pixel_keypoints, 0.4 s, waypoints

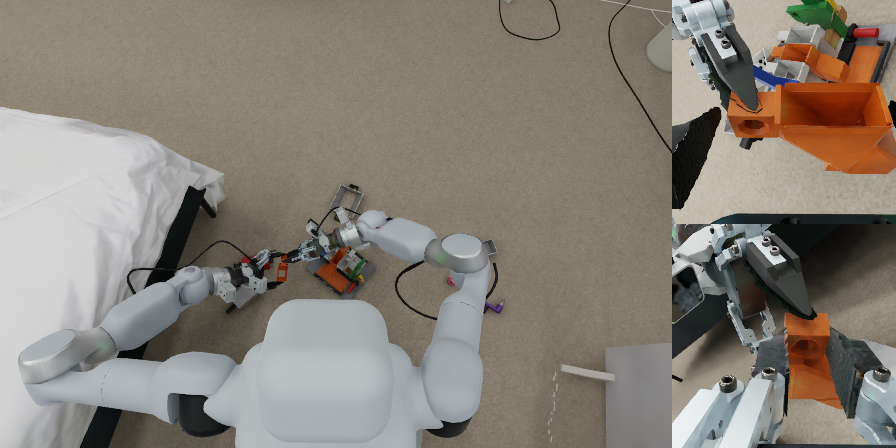R -160 110 1255, -93 36 3, -11 -36 93, 24. L -161 137 1268, 79 -10 61, -15 92 35, 99. Camera 1495, 0 -34 -94

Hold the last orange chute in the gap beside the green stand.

R485532501449556505449549496 L401579479436596482440541478
